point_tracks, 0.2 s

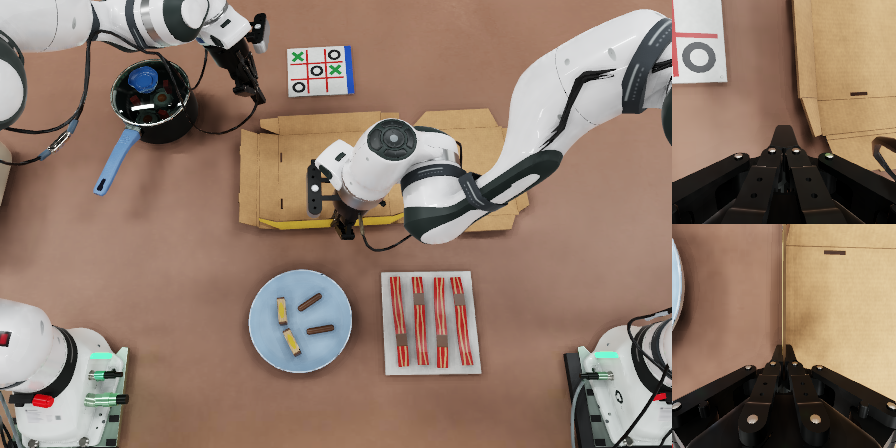R 2 -4 1076, -23 34 91, -5 -94 33, 4. L -170 -276 1149, 33 56 76, -2 81 -59, 0. Camera 1032, -1 -36 -93
0: (351.9, 199.8, 0.966)
1: (337.1, 227.3, 1.072)
2: (336.5, 216.4, 1.080)
10: (232.3, 54.5, 1.058)
11: (258.3, 101.6, 1.143)
12: (259.3, 95.4, 1.155)

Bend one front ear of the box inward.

0: (351.4, 199.7, 0.966)
1: (336.6, 226.1, 1.073)
2: (336.1, 217.0, 1.079)
10: (235.8, 53.9, 1.060)
11: (260.7, 101.3, 1.145)
12: (261.8, 95.2, 1.157)
